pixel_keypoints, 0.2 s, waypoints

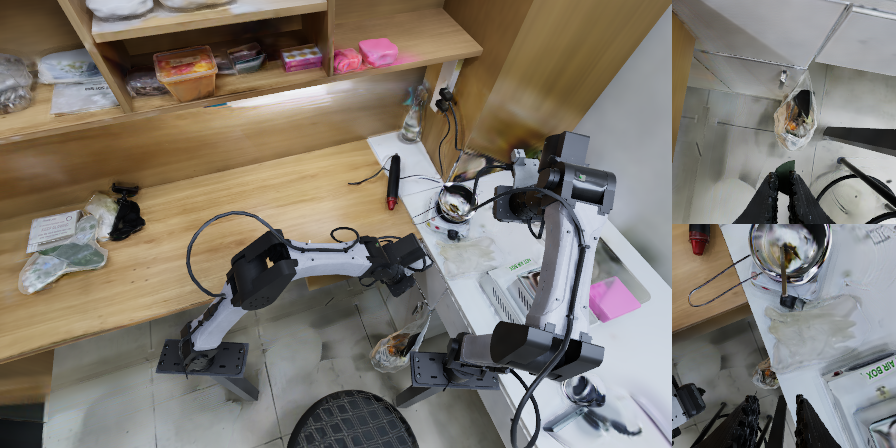R 355 -30 742, -2 10 100, 100 8 1, 20. L 182 155 933, 43 34 83, 45 72 -53, 8. Camera 917, 3 -55 -84

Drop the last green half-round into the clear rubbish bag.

R696466500655479500672481500 L571594488591610483588600479
